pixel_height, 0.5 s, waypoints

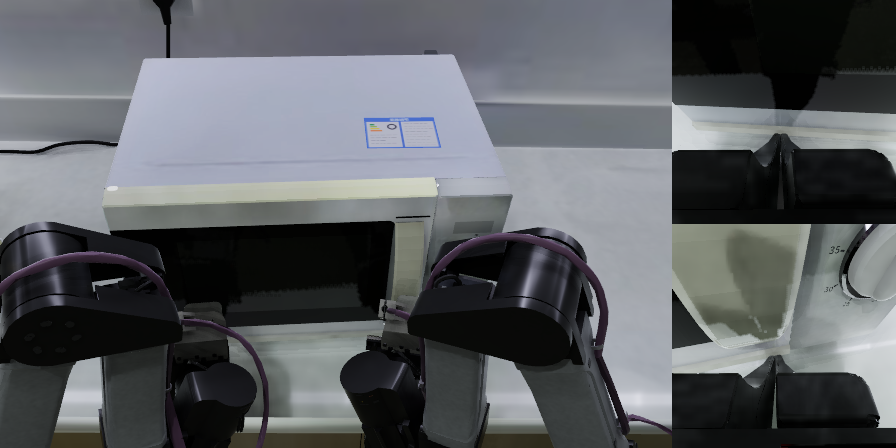R 109 698 516, 19 9 98, 98 -5 -18, 0. L -169 698 496, -18 11 98, 98 6 18, 0. Camera 714, 1 68 73, 100 -2 0

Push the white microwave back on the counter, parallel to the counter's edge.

R403316040506508509500 L206326042504494493500
